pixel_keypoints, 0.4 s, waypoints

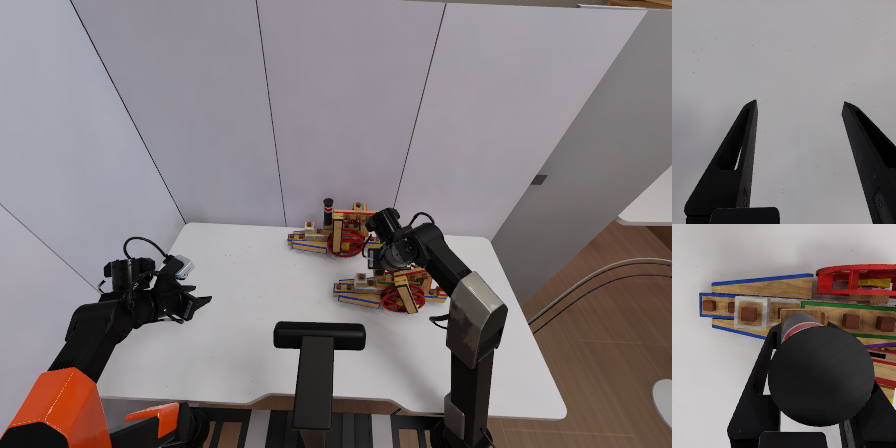R 126 106 758, -7 26 96, 100 3 7, 27. L -337 174 691, 27 7 96, 89 36 -27, 52. Camera 808, 4 -69 -72

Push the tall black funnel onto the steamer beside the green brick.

R558549511544559510550559508 L317623492371612497346596494
